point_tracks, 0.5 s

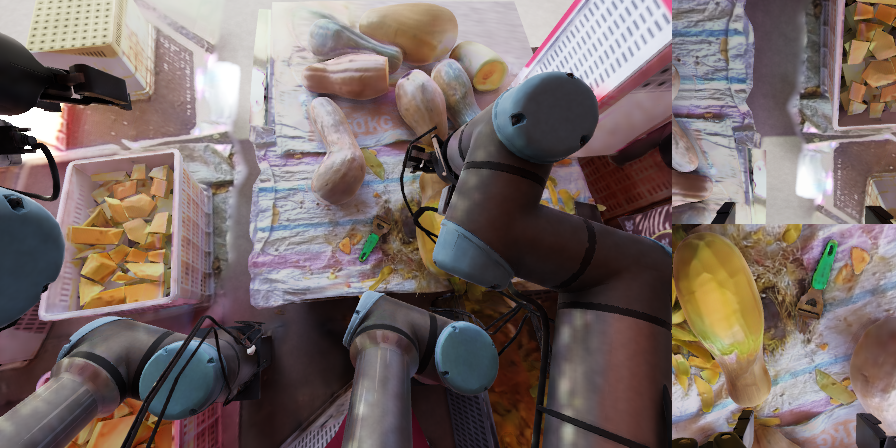R 188 -98 552, 3 -3 100, -97 -25 2, 74. L -332 -166 395, -6 -18 98, -100 6 -5, 88. Camera 800, 3 -33 -94
0: (459.0, 160.6, 0.432)
1: (457.7, 178.9, 0.552)
2: (410.2, 166.6, 0.553)
10: (-0.9, 74.3, 0.278)
11: (52.8, 104.5, 0.392)
12: (134.5, 101.8, 0.398)

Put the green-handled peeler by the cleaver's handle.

0: (383.5, 220.8, 0.581)
1: (393.7, 236.6, 0.694)
2: (366.6, 218.9, 0.705)
